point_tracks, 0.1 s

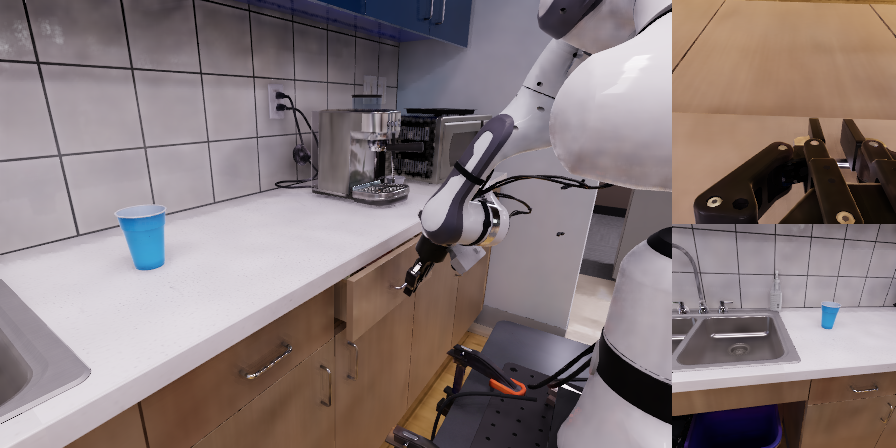R 193 167 961, -29 82 49, -60 25 -76, 20. Camera 508, 0 -95 -31
0: (430.0, 252.4, 0.901)
1: (414.3, 286.0, 0.976)
2: (407.4, 291.9, 0.945)

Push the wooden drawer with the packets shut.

0: (417.0, 252.8, 0.931)
1: (401.6, 284.4, 1.008)
2: (394.4, 290.0, 0.978)
